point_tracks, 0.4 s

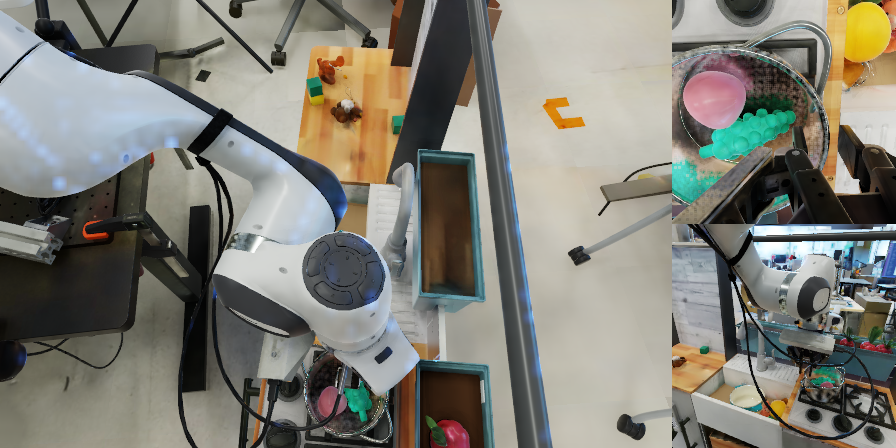R 25 194 677, 5 46 89, 10 -89 45, 27. Camera 779, -1 -46 -89
0: (350.6, 330.2, 0.571)
1: (351.0, 364.8, 0.667)
2: (353.4, 333.7, 0.688)

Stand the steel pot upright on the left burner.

0: (341.6, 319.1, 0.538)
1: (343.6, 356.9, 0.634)
2: (346.4, 325.0, 0.655)
